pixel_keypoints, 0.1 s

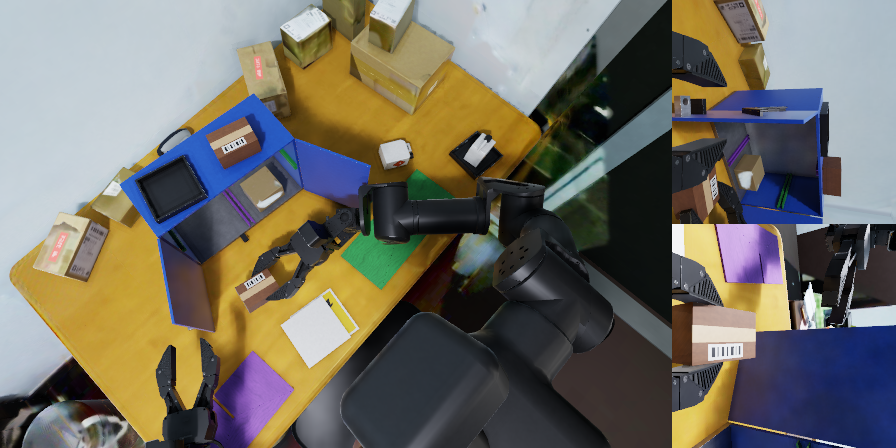R -165 143 956, -75 63 19, -57 -77 28, 58. L -290 241 817, -21 -84 49, 98 -21 6, 56. Camera 1028, 0 -31 -95

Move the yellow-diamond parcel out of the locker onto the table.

R445549497425621502409601488 L355780500373676500333690500
